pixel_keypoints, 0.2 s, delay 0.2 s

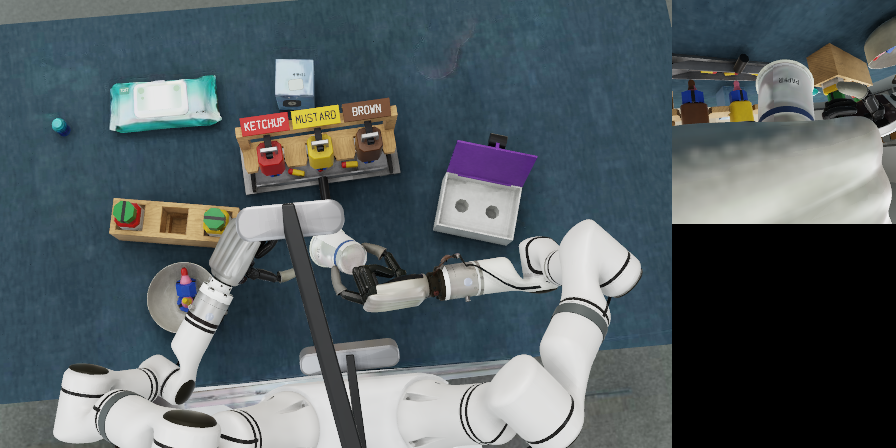R 28 57 1404, -61 -48 63, -76 57 -31, 55, tips -20 89 127, -33 140 146, -32 81 87, -42 81 67, -56 83 54. L -72 39 1429, 97 -2 26, 6 -95 -30, 88, tips -1 76 138, 9 156 145, 18 80 84, 35 78 77, 50 82 63. Camera 1569, 0 -19 -98

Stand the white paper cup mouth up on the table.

R559611500523536492497566495i500501500 L389537500460487499457580501t500500500i500500500
